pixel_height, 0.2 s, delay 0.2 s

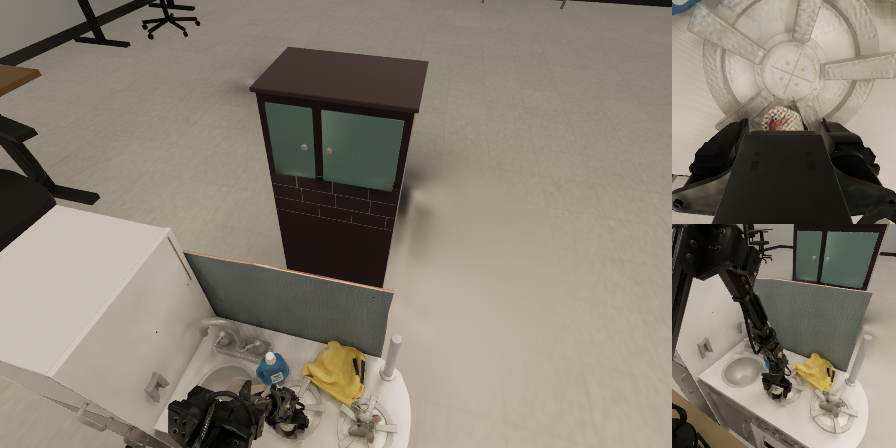R -107 865 194, 0 100 0, 99 -1 -15, 52. Camera 902, 0 73 68, 100 0 0

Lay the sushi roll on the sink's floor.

R288424036500500500458
